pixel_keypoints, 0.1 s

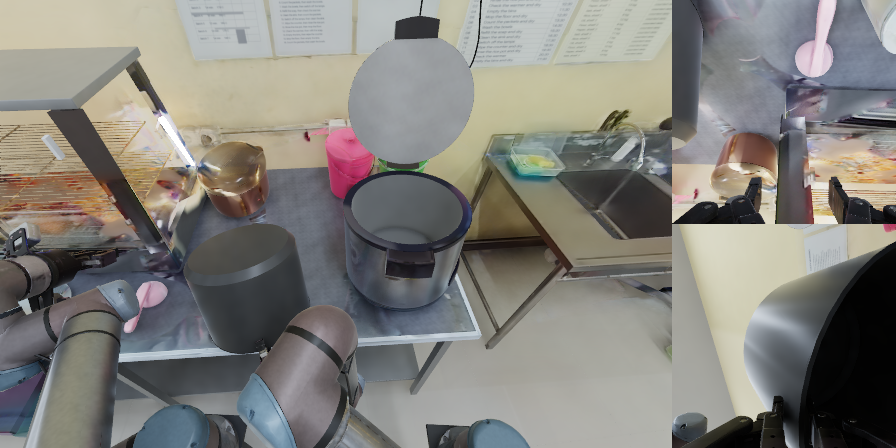R -199 315 788, -38 -92 -6, -20 1 98, 20. L -568 71 718, -5 -13 99, -100 5 -4, 61. Camera 916, 0 -69 -72

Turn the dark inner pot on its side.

R443735501425677512426673487 L223564500251545500281543500
